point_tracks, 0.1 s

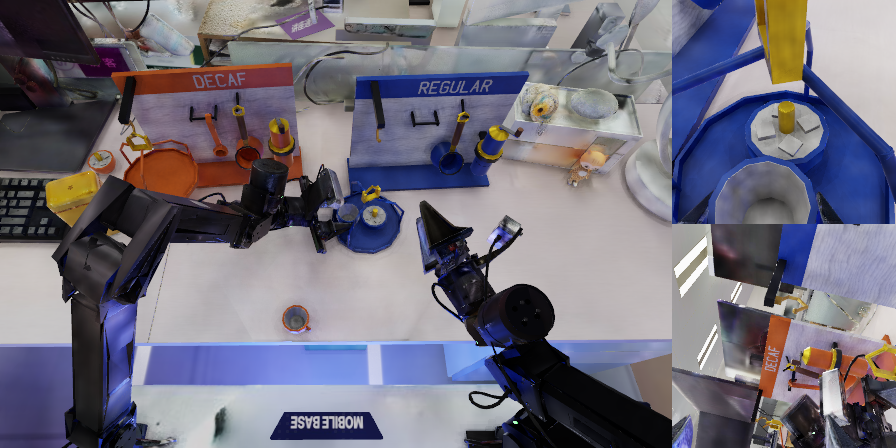R 128 -8 574, -43 -84 35, 13 32 94, 62. L 20 -18 788, 88 2 47, 23 85 -47, 47. Camera 716, 2 -48 -88
0: (468.9, 292.5, 0.532)
1: (426.3, 208.1, 0.535)
2: (422.0, 227.2, 0.612)
10: (289.6, 213.0, 0.732)
11: (350.4, 229.5, 0.773)
12: (342.2, 200.9, 0.804)

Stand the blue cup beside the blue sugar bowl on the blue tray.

0: (463.1, 283.5, 0.546)
1: (409.8, 208.3, 0.559)
2: (421.6, 222.2, 0.632)
10: (289.2, 213.9, 0.736)
11: (348.6, 226.2, 0.781)
12: (342.5, 205.0, 0.804)
